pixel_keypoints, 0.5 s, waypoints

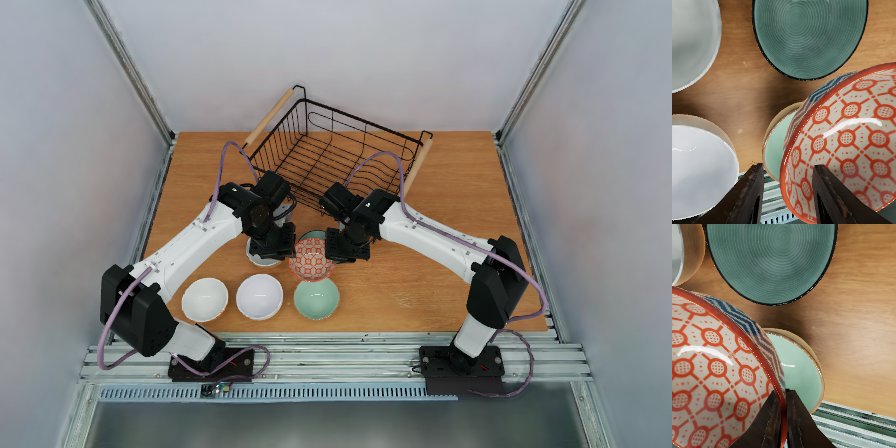R -1 85 885, -33 48 81, 94 15 29, 3. L -115 73 875, 31 48 82, 95 -15 -26, 28. Camera 962, 0 -50 -86

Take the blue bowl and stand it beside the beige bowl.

R518519500496551501503553499 L431517518461550516446553514
